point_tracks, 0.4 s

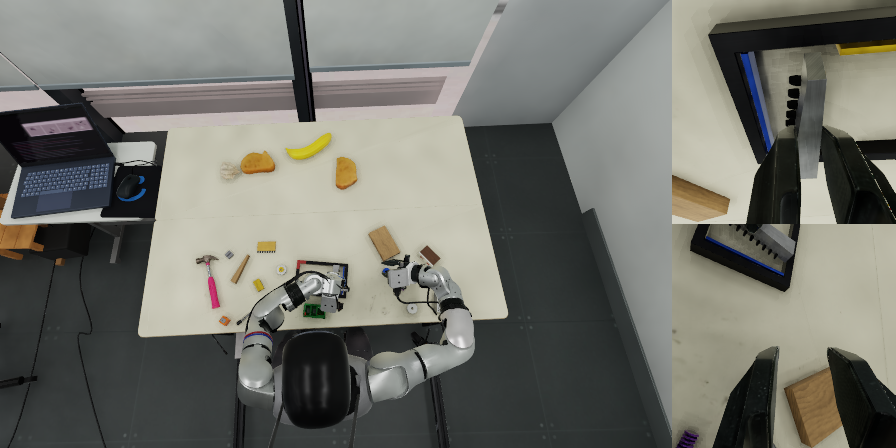R 147 135 1008, -73 -4 68, -7 -99 -13, 29. L -7 182 1069, 6 10 99, -99 -14 7, 13. Camera 1104, 0 -35 -94
0: (420.6, 274.2, 0.926)
1: (385.2, 276.3, 1.011)
2: (384.3, 260.7, 1.005)
10: (331.1, 283.5, 0.949)
11: (328.8, 279.9, 1.070)
12: (339.0, 281.5, 1.067)

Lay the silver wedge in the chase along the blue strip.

0: (420.5, 274.2, 0.926)
1: (385.1, 276.3, 1.011)
2: (384.3, 260.7, 1.005)
10: (330.9, 284.5, 0.957)
11: (330.3, 280.3, 1.077)
12: (336.6, 281.3, 1.075)
